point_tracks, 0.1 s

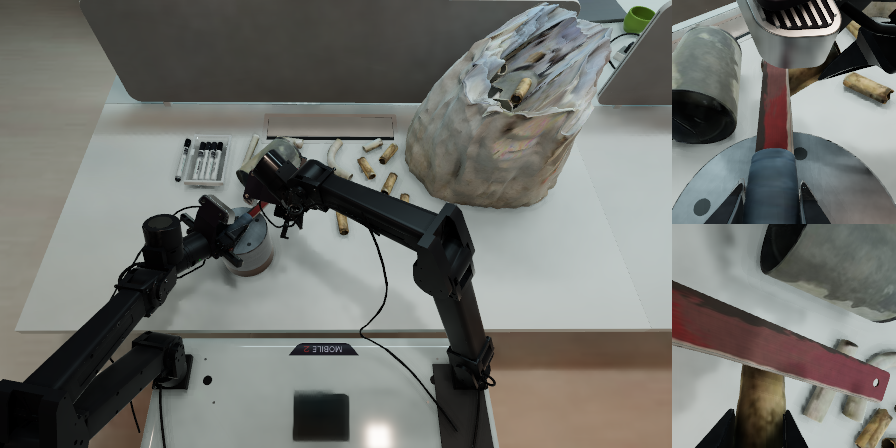R -99 -55 901, -18 -2 98, 26 -96 3, 23. L -209 2 860, 57 -40 72, 77 57 -29, 26. Camera 879, 1 -51 -86
0: (296.2, 196.6, 0.783)
1: (289.3, 208.5, 0.900)
2: (294.4, 190.1, 0.902)
10: (192.5, 249.8, 0.774)
11: (246.2, 230.9, 0.854)
12: (231.1, 218.8, 0.867)

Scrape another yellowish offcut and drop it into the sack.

0: (292.8, 192.7, 0.780)
1: (287.7, 200.2, 0.898)
2: (290.1, 191.6, 0.898)
10: (193.2, 252.7, 0.779)
11: (242.3, 232.0, 0.865)
12: (235.8, 226.8, 0.871)
